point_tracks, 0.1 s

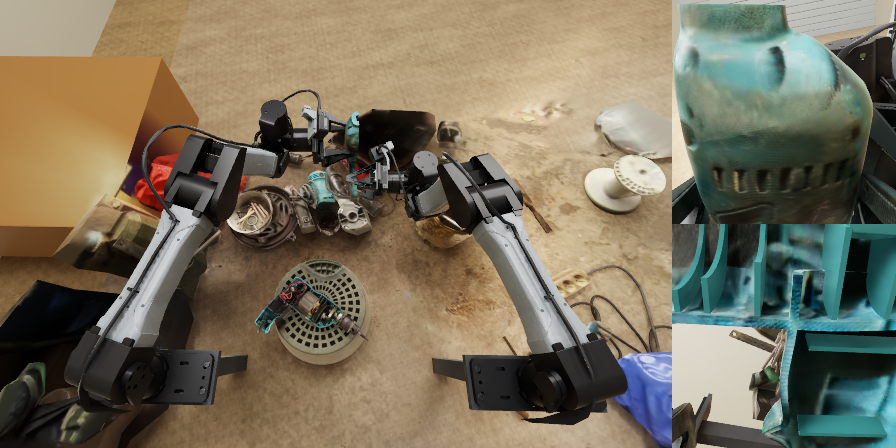R 40 -107 788, -100 0 1, 1 13 99, 89. L 31 -208 750, 100 -1 2, 1 98 -22, 71. Camera 1041, -1 -38 -93
0: (397.3, 182.9, 0.786)
1: (352.0, 176.9, 0.734)
2: (350.5, 188.1, 0.842)
10: (299.9, 140.2, 0.747)
11: (348.7, 157.0, 0.740)
12: (348.0, 123.6, 0.760)

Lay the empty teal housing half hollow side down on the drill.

0: (398.1, 182.5, 0.786)
1: (352.8, 175.6, 0.734)
2: (351.2, 187.7, 0.841)
10: (298.9, 136.8, 0.738)
11: (348.1, 151.9, 0.730)
12: (348.0, 122.8, 0.746)
